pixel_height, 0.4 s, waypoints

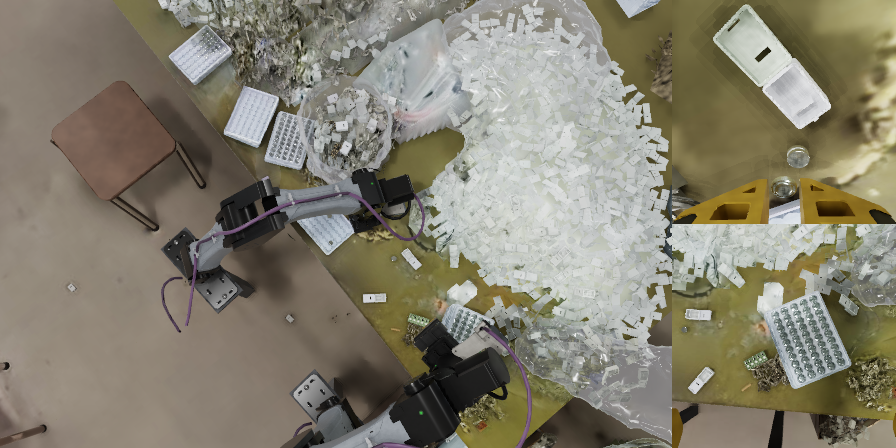R 224 1036 -33, 36 86 36, 69 1 -72, 93. L 61 1323 272, 0 100 2, 24 2 -97, 10. Camera 1357, 0 98 19, 100 0 0

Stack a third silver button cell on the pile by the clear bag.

R460350321 L362217039498501499495
